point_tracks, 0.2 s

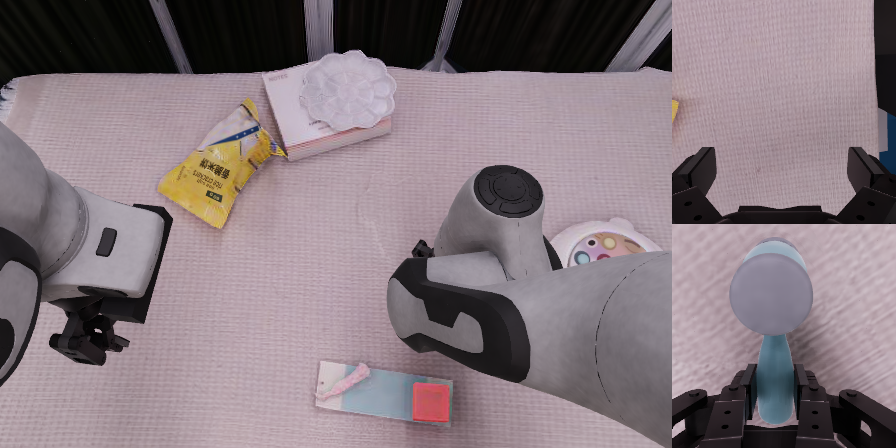R 172 99 808, -1 41 91, 81 54 -24, 24. L -218 80 534, 2 39 92, -13 91 -39, 85. Camera 830, -2 -39 -92
0: (460.3, 259.8, 0.698)
1: (431.3, 277.5, 0.813)
2: (454.7, 293.1, 0.803)
10: (74.9, 262.5, 0.424)
11: (116.2, 348.6, 0.514)
12: (144.5, 252.7, 0.555)

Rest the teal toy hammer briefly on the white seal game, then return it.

0: (454.5, 256.8, 0.712)
1: (434.5, 277.6, 0.824)
2: (445.0, 284.5, 0.820)
